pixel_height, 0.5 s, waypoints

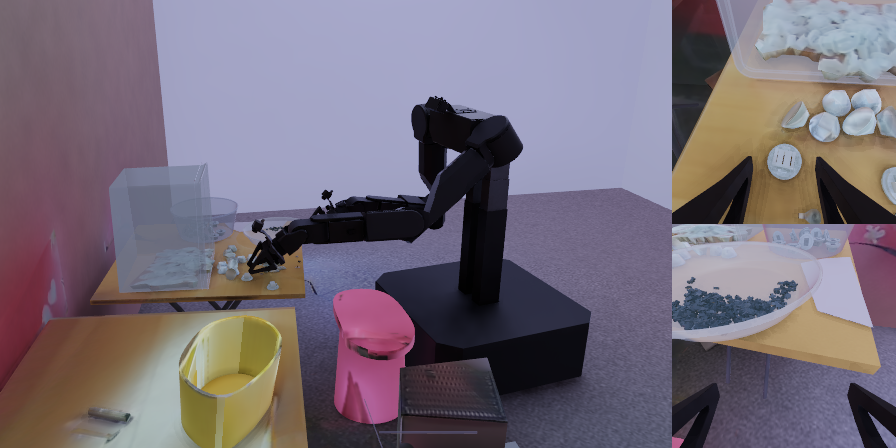R -80 771 2080, -88 37 -30, -32 0 95, 99. L -243 735 1653, -80 57 -17, -20 1 98, 49. Camera 772, 0 34 94, 100 0 0

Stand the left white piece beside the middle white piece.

R314227001500500500499 L247274014501500500501
